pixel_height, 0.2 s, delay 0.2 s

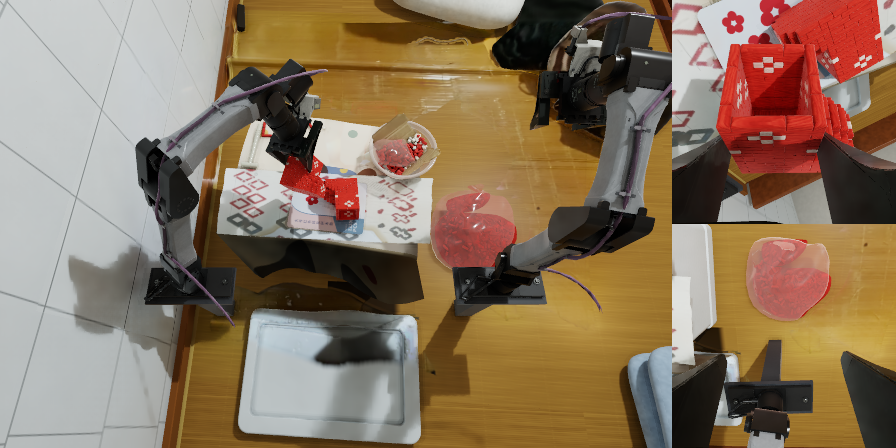R 453 687 511, -1 89 46, 100 2 -2, 87. L -106 815 496, 29 96 3, 88 -26 -39, 62. Camera 991, -2 92 38, 100 2 0

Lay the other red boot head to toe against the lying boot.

R555123304 L295176140487475521483
